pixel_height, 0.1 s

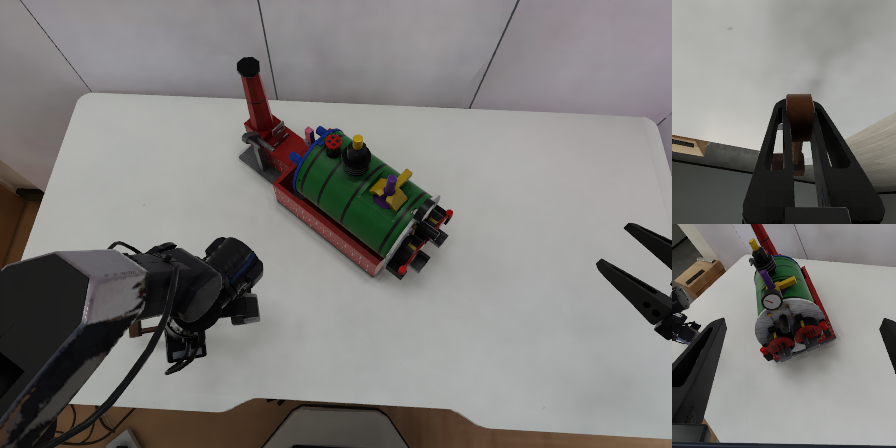R 318 451 159, -67 11 73, 70 41 58, 97. L -243 670 116, -43 90 5, 19 14 -97, 14. Camera 729, 0 92 39, 100 0 0

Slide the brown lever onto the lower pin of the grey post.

R626251279500500500500 L182309074511489487486
